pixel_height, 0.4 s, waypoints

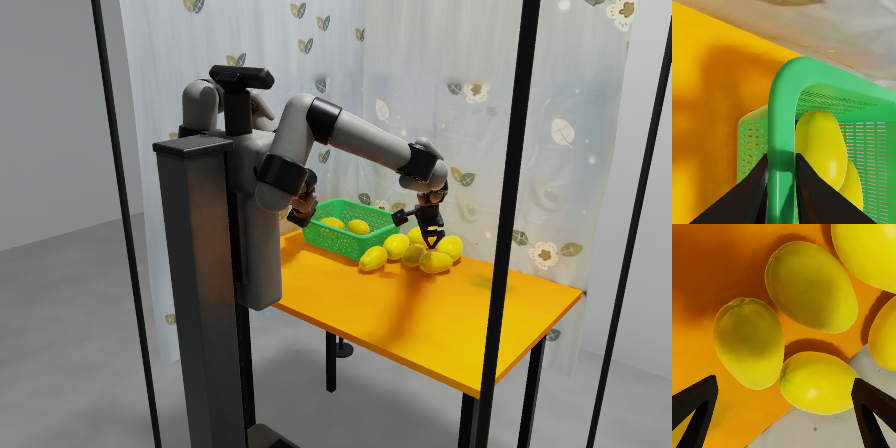R 281 602 1537, 8 93 35, -11 -34 93, 84. L -107 616 1736, 3 62 79, 48 -70 53, 16. Camera 720, 0 34 94, 100 0 0

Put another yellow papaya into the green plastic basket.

R435245100495492494501 L305219104500500500494
